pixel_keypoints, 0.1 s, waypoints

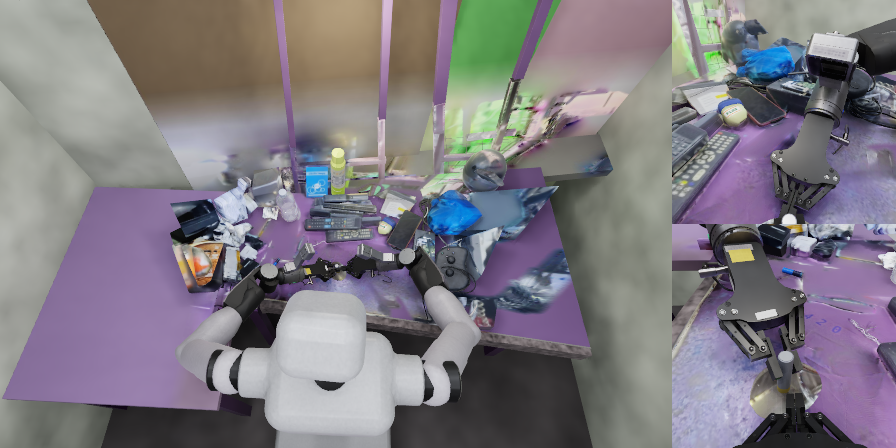R 30 167 1438, -87 18 45, 8 -87 50, 0. L 1 160 1409, 87 -7 48, 36 77 -53, 13. Camera 1342, 0 -50 -87

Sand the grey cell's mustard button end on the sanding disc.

R537560500508570500508563500 L472579497502577500500570496
